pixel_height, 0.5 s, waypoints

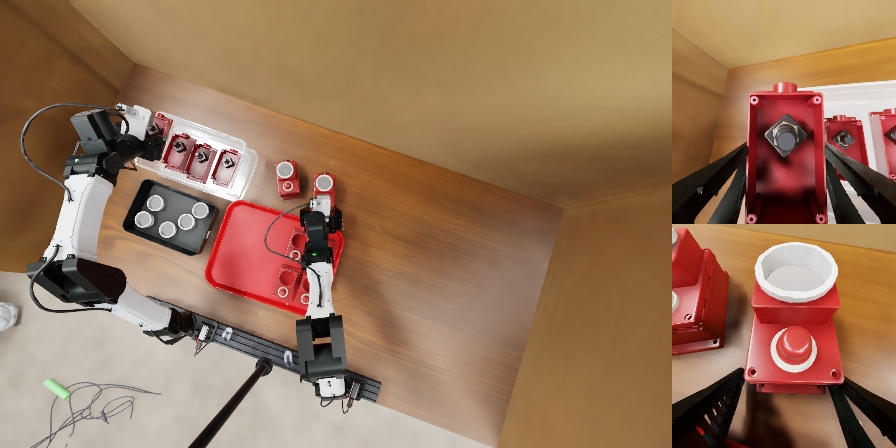R -50 926 154, 2 69 72, 100 1 -4, 83. L -537 773 343, -3 77 64, 92 28 -28, 67. Camera 944, 0 99 11, 100 0 0

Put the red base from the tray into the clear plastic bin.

R324207020500501499499 L163142123498506498459
